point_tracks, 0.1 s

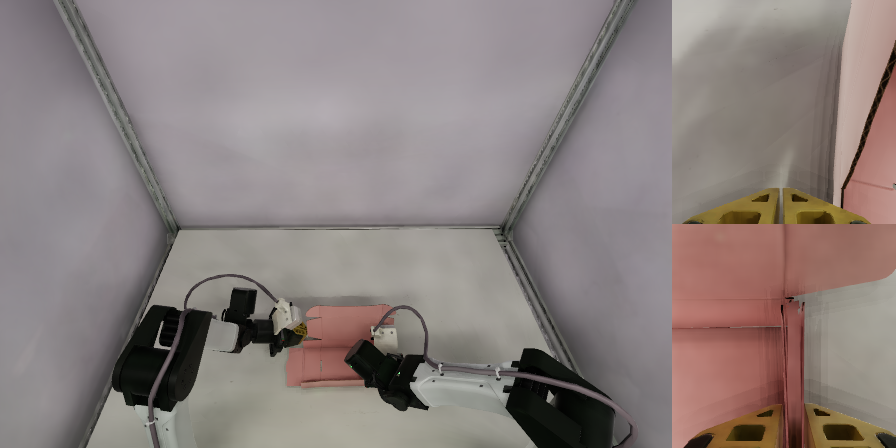R 108 338 831, 0 13 99, 100 -2 0, 6. L -81 280 877, 88 15 45, 24 68 -70, 0. Camera 861, 1 -70 -71
0: (387.4, 377.2, 0.712)
1: (374.6, 361.6, 0.831)
2: (385.3, 361.4, 0.831)
10: (259.6, 331.5, 0.823)
11: (305.6, 335.5, 0.870)
12: (304.3, 328.6, 0.884)

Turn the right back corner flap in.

0: (387.4, 377.2, 0.712)
1: (375.1, 361.5, 0.831)
2: (384.8, 361.4, 0.831)
10: (258.0, 339.9, 0.810)
11: (304.0, 342.0, 0.863)
12: (302.3, 335.0, 0.876)
